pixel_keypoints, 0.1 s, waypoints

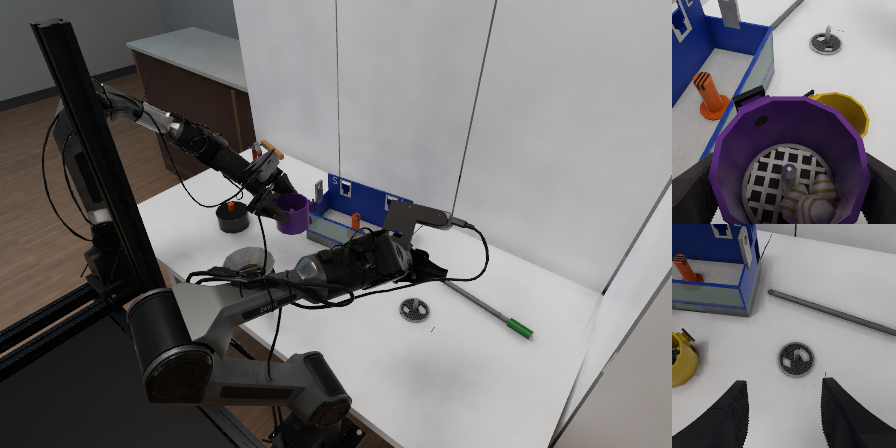R 115 65 741, 30 9 95, 92 25 -31, 44. L -108 -39 996, 78 60 19, -27 60 -76, 78. Camera 764, 0 -78 -63

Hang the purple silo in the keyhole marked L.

R553553500546547501584563499 L469435468514474524507454492
